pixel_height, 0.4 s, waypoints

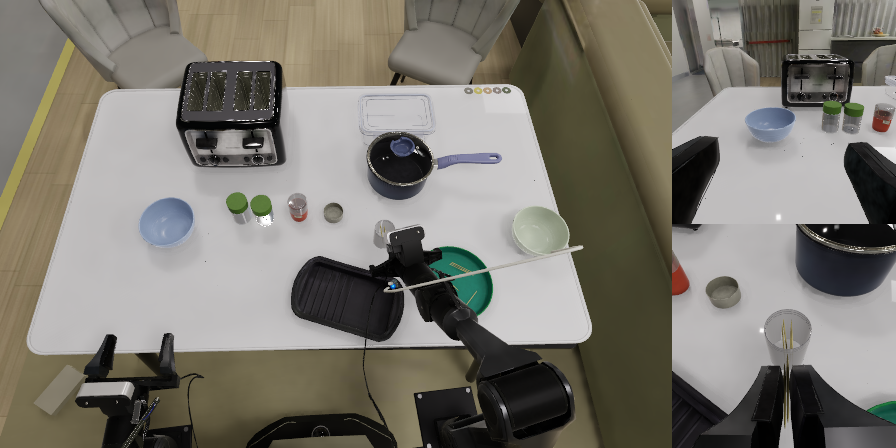R 138 873 386, -22 63 74, 96 0 28, 3. L -352 790 162, -4 7 100, 100 5 4, 82. Camera 975, 1 89 45, 100 -1 0

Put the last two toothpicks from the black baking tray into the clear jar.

R395236126512501502497 L139342185500500500500
